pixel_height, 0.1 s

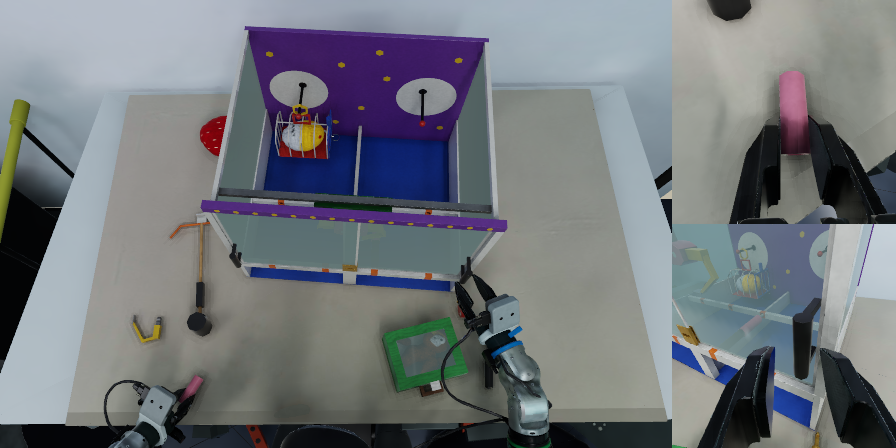R 227 858 242, -36 16 92, 93 2 36, 34. L -314 1023 60, 37 68 64, 88 -2 -48, 18. Camera 1044, -1 92 39, 100 1 0

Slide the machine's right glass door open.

R468278187500502499476 L187387060507507500482
